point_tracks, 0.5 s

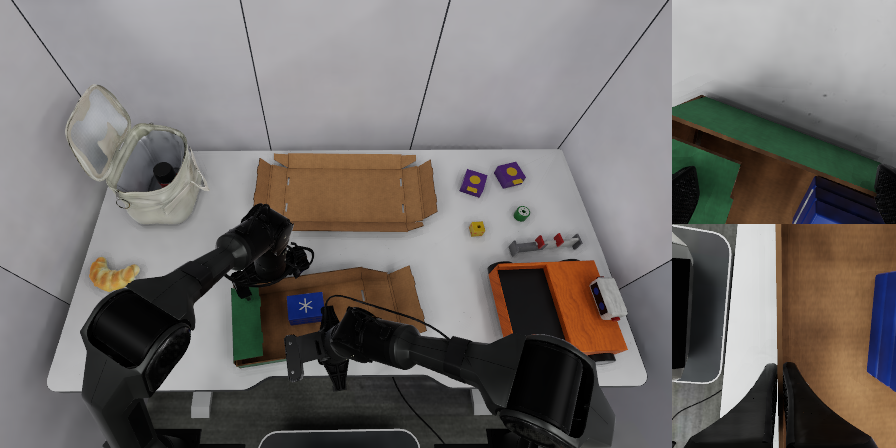R -24 248 784, -24 40 89, -15 -92 37, 3. L -133 120 834, -11 53 84, 86 -37 35, 99. Camera 856, 0 -49 -87
0: (339.1, 343.9, 0.678)
1: (324.6, 358.4, 0.780)
2: (322.9, 346.4, 0.788)
10: (269.5, 255.6, 0.733)
11: (297.0, 270.7, 0.854)
12: (243.9, 295.1, 0.813)

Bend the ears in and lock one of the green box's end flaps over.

0: (342.9, 352.5, 0.690)
1: (331.9, 368.3, 0.791)
2: (330.3, 357.7, 0.799)
10: (273.3, 256.7, 0.737)
11: (298.2, 272.2, 0.859)
12: (245.1, 295.4, 0.815)
